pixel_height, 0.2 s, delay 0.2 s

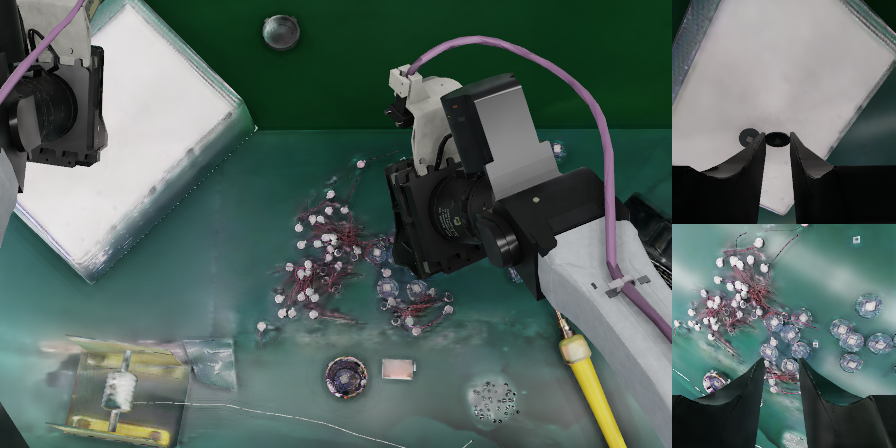R 75 891 246, -45 85 27, 85 30 44, 29. L -221 868 346, 19 85 50, 98 -11 -18, 20. Camera 945, 1 96 29, 100 -1 0

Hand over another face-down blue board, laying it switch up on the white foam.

R418249037509501480499 L075118074491484510488
